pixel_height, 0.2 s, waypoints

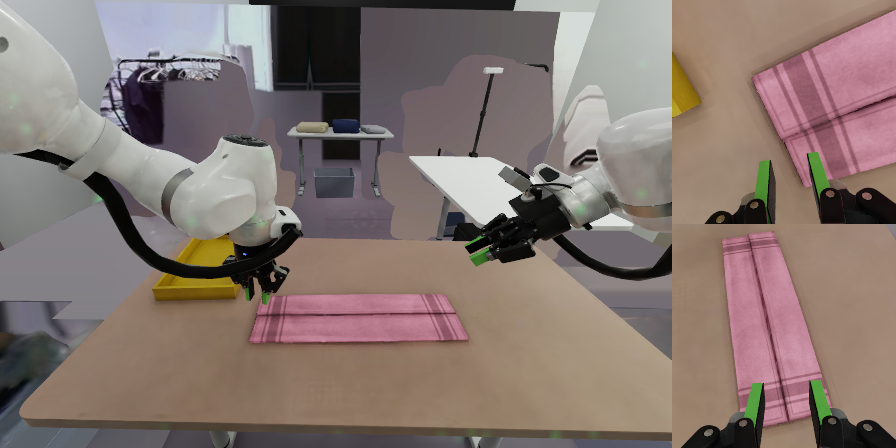R 297 316 502, -74 66 13, 17 -1 99, 40. L -164 421 484, -8 99 11, 97 10 -21, 31. Camera 498, 1 45 89, 100 -2 0

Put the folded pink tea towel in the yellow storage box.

R474246199504503525501 L256296069491479492501
